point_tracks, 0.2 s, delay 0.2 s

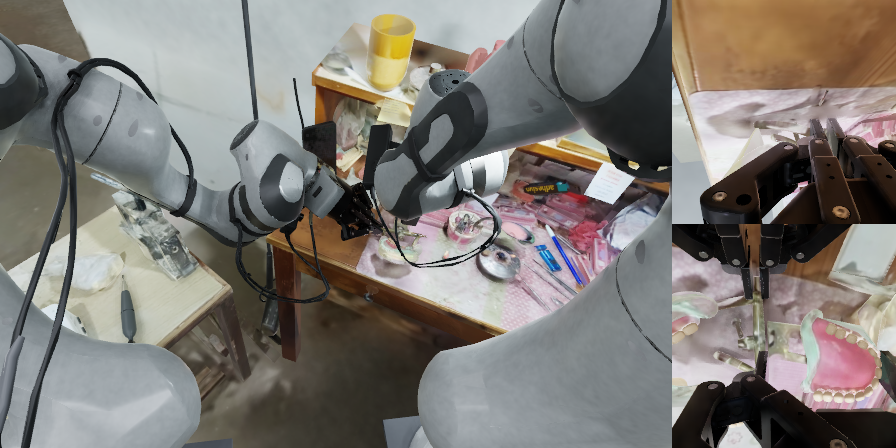R 148 -42 868, -3 42 91, 16 -89 42, 80. L 84 7 879, 68 45 58, 17 -87 47, 8. Camera 736, 6 -60 -80
0: (420.1, 172.8, 0.759)
1: (405.6, 225.4, 0.847)
2: (410.0, 182.9, 0.889)
10: (337.0, 200.0, 0.809)
11: (377.0, 221.7, 0.885)
12: (375.4, 233.4, 0.872)

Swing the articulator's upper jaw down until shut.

0: (424.4, 170.0, 0.708)
1: (409.1, 221.6, 0.800)
2: (412.7, 186.2, 0.834)
10: (336.9, 200.0, 0.809)
11: (376.7, 223.4, 0.883)
12: (375.6, 231.7, 0.874)
